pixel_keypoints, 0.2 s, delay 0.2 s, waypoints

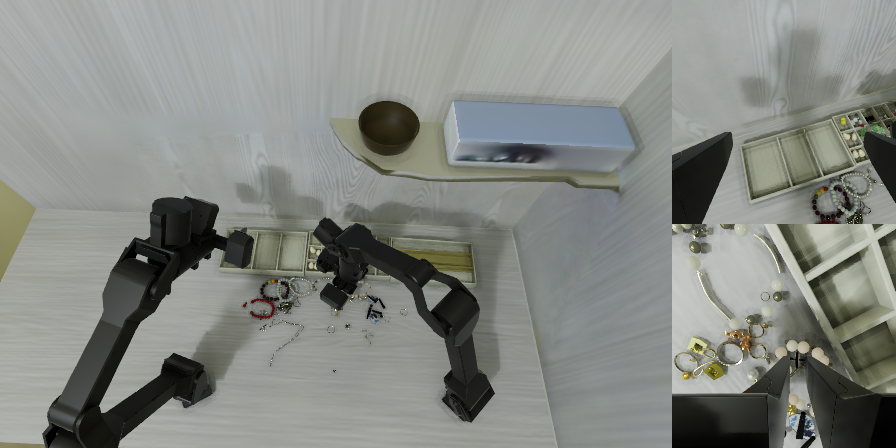R 37 159 1015, 0 50 86, 57 -71 41, 10. L -229 2 785, 24 -35 91, 94 31 -14, 86. Camera 986, 2 -49 -87

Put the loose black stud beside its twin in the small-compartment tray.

R515563503512595504516586500 L354537500412514500365490500
